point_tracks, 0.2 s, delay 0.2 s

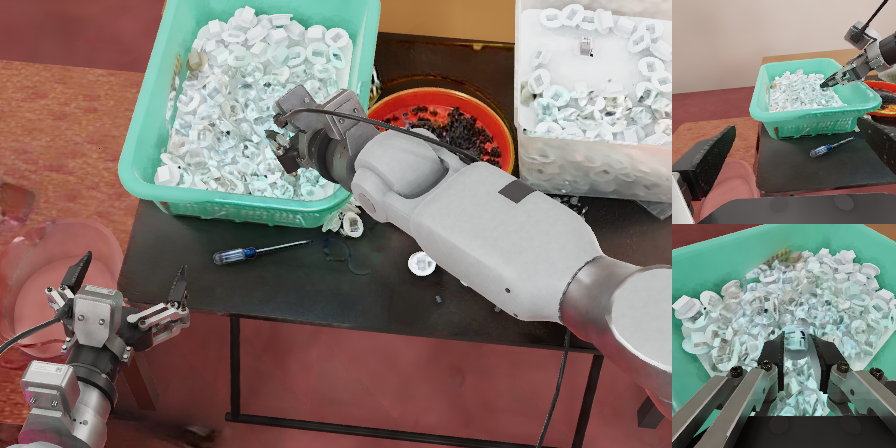R -76 -121 1262, -45 -23 86, 75 -61 24, 23. L -215 38 1070, 16 -67 72, 99 14 -9, 100. Camera 1095, 0 -53 -85
0: (317.7, 144.6, 1.159)
1: (263.9, 139.7, 1.257)
2: (289.6, 119.9, 1.267)
10: (102.5, 342.4, 0.983)
11: (192.4, 266.3, 1.065)
12: (85.2, 250.9, 1.075)

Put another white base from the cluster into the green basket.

0: (307.0, 150.2, 1.215)
1: (263.8, 137.7, 1.316)
2: (275.4, 128.9, 1.320)
